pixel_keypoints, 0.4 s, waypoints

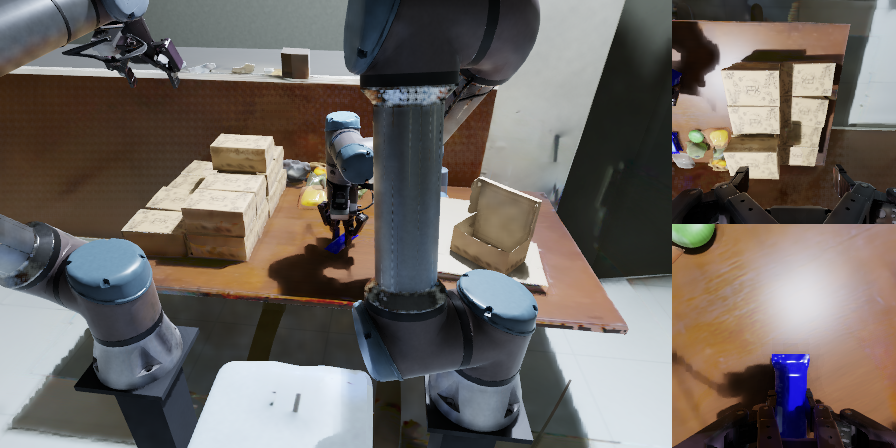R 16 39 1079, 0 85 53, 82 30 -49, 31. L -382 -295 897, 6 51 86, -99 -5 9, 87. Camera 643, 0 -85 -53

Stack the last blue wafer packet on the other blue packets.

R510437499500495501519505498 L295218500297293500346294500
